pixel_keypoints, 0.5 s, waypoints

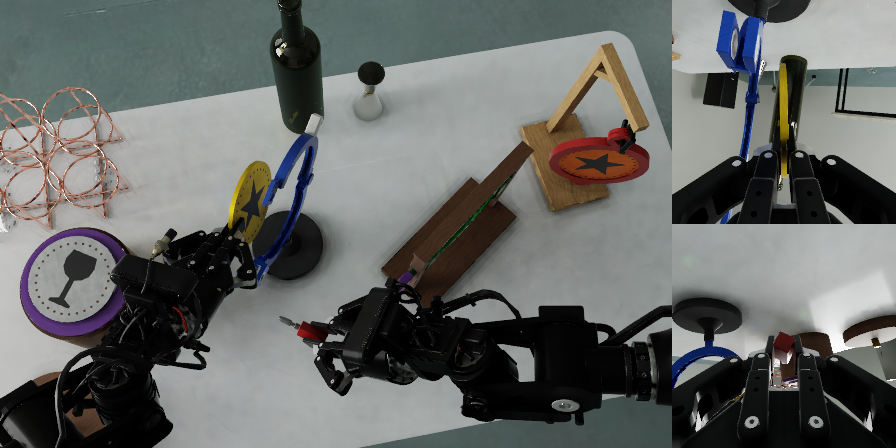R -26 149 894, -68 0 74, -42 82 -38, 21. L -132 5 871, 33 -64 70, -94 -24 23, 7. Camera 1011, 0 -30 -96

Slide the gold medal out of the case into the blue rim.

R545684500484656496477676504 L375616485412511481427519485
